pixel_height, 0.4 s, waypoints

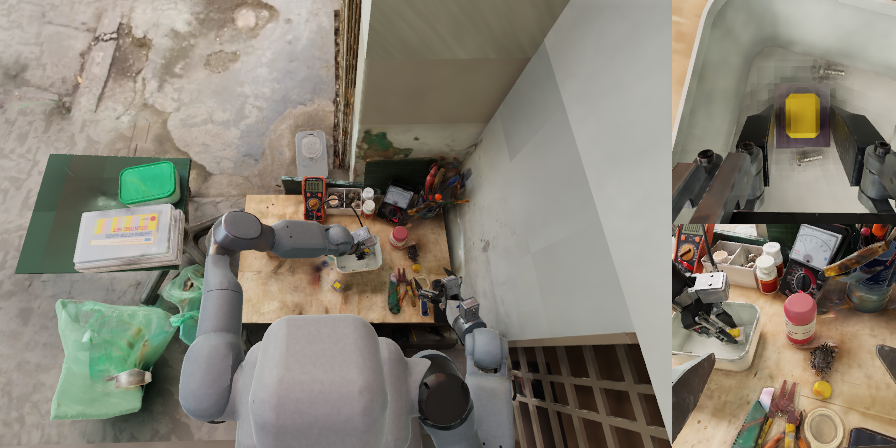R 295 1077 242, -26 58 77, 95 2 31, 101. L 121 1312 379, 38 91 15, 37 0 -93, 34. Camera 1337, 0 94 35, 100 0 0

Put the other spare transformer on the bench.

L366249055500500500466
